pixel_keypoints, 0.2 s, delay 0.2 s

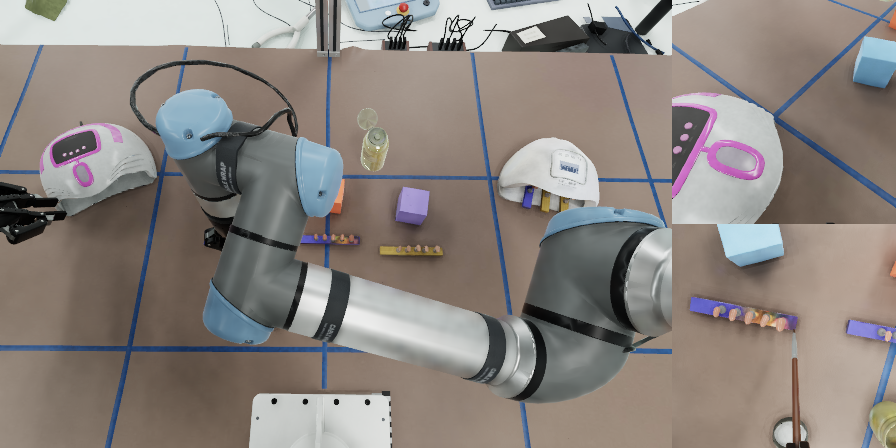R -143 49 644, 2 51 86, 98 -17 8, 5. L -549 -29 711, 45 -8 89, 64 73 -26, 35. Camera 796, 2 -35 -94

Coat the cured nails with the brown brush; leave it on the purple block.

R395484531406537527418535526 L143482500226491501216465499
